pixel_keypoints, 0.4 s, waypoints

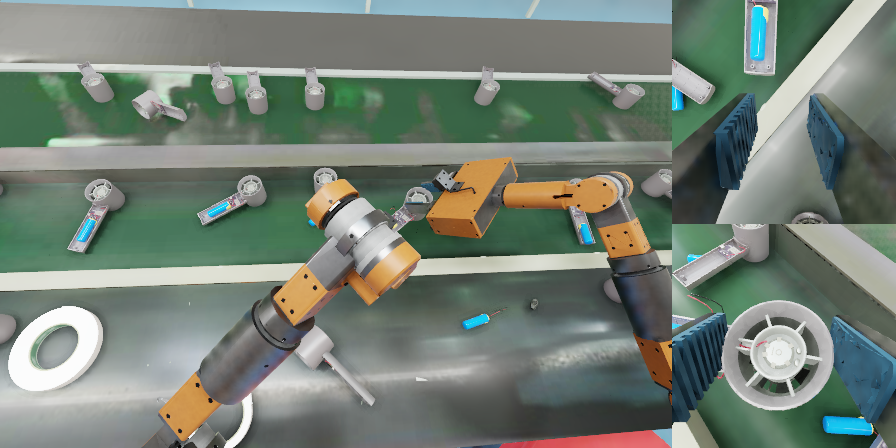R 176 -56 648, -58 -6 81, 61 -69 38, 54. L 64 43 544, 23 21 95, 70 65 -31, 30. Camera 621, 6 -49 -87

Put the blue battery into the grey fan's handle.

R626464574572476576588447561 L501553462536569466512537470
